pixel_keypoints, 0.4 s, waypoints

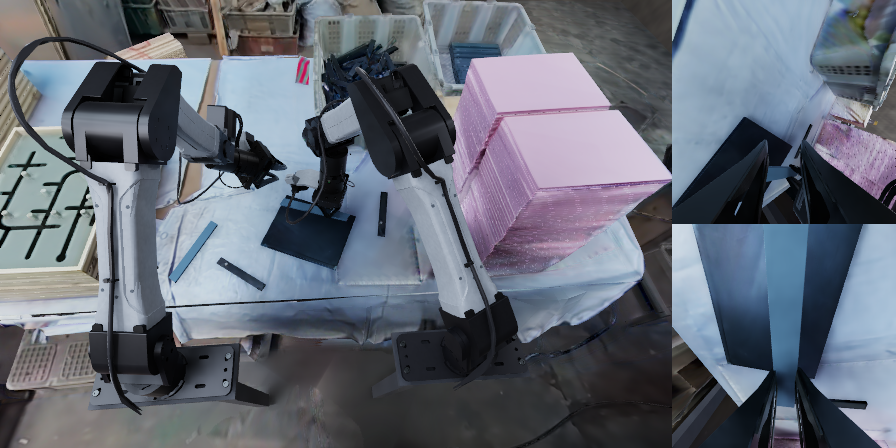R -18 -34 826, -8 62 78, 25 -74 62, 21. L -148 -133 835, 57 5 82, 62 -68 -40, 35. Camera 768, 4 -51 -86

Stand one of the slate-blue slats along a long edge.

R510413524495475506498470493 L404408500447412502437432498
